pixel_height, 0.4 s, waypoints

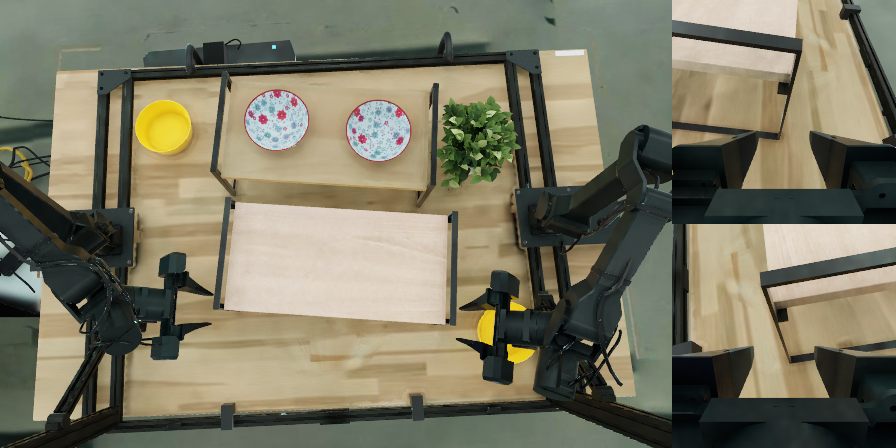R 225 905 -8, -71 70 4, 18 12 98, 52. L -250 925 20, 73 68 -6, 1 -10 -99, 50. Camera 1029, -1 98 19, 100 1 0

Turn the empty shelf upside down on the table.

R462324119507494499499 L208309104506505498499
